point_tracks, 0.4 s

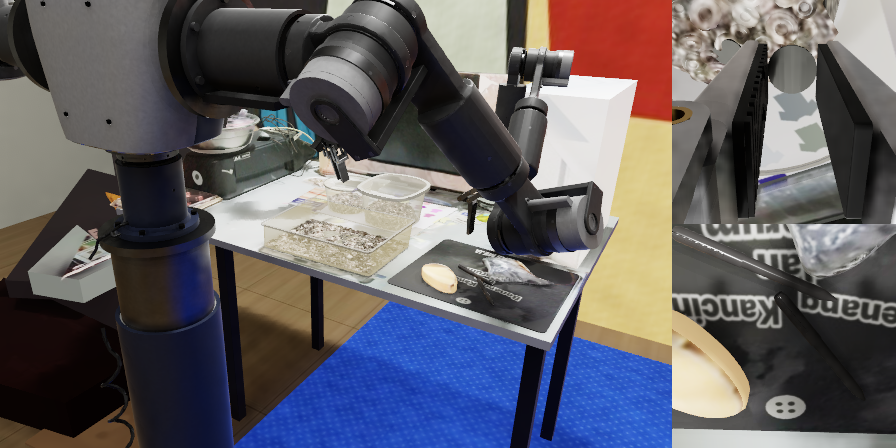R 306 28 1083, -4 93 37, 83 24 -51, 74. L 16 -133 1467, 29 81 52, -49 -34 80, 17. Camera 539, 0 -92 -39
0: (498.2, 180.4, 1.039)
1: (467.0, 232.4, 1.107)
2: (512.8, 244.1, 1.059)
10: (328.8, 135.2, 1.405)
11: (338.6, 173.0, 1.482)
12: (345.4, 176.7, 1.452)

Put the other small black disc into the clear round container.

0: (496.8, 180.3, 1.040)
1: (465.7, 232.2, 1.108)
2: (511.4, 244.0, 1.060)
10: (328.3, 148.1, 1.415)
11: (337.6, 185.3, 1.491)
12: (344.3, 189.2, 1.462)
